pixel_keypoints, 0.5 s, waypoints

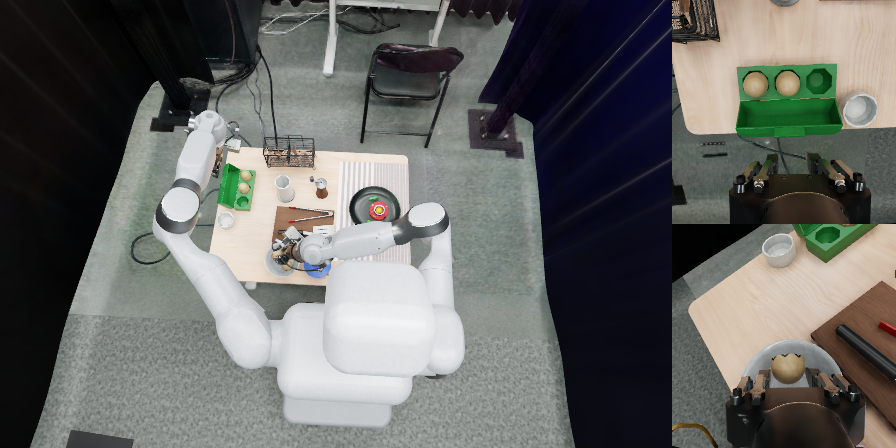R -219 118 1333, -53 14 84, 60 -64 48, 43. L -454 -195 1340, -23 34 91, -6 93 -36, 33. Camera 1351, 1 -35 -94

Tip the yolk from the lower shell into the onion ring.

R456544509438554510447541506 L380399500381430501383416498
